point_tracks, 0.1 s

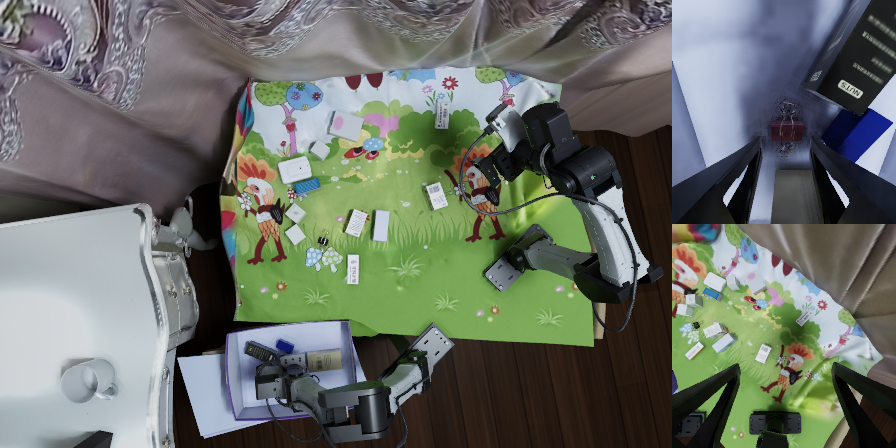R 325 -161 978, -35 -29 89, 72 -69 5, 98. L -123 408 1337, -14 9 99, -10 -99 8, 52. Camera 1288, 0 -8 -100
0: (534.6, 156.0, 0.871)
1: (472.7, 166.1, 0.974)
2: (512.7, 127.1, 0.981)
10: (294.9, 377.7, 1.219)
11: (291.5, 355.0, 1.340)
12: (293.8, 380.7, 1.335)

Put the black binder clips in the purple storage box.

10: (293.3, 378.0, 1.217)
11: (289.9, 355.4, 1.338)
12: (292.3, 381.1, 1.332)
